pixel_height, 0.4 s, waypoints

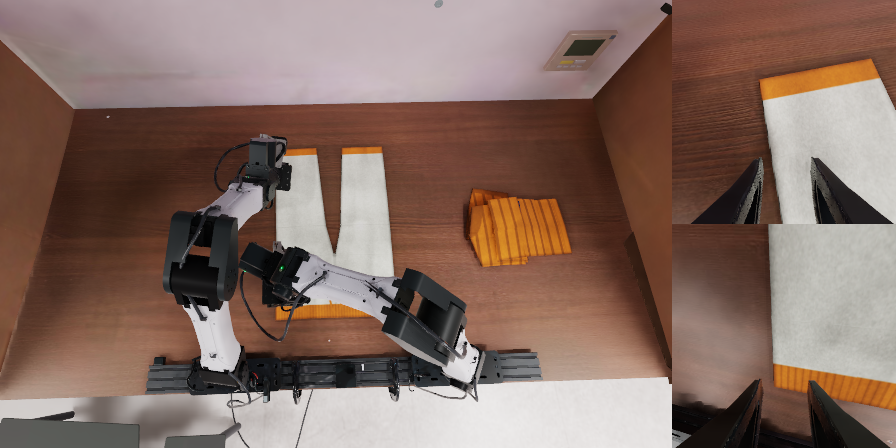R -120 848 137, -22 97 -8, 97 23 6, 31. L -152 855 485, 6 76 64, 99 2 -12, 32. Camera 901, 1 93 36, 100 -1 0

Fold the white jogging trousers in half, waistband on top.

R277295053496508503501 L276161055506496495501
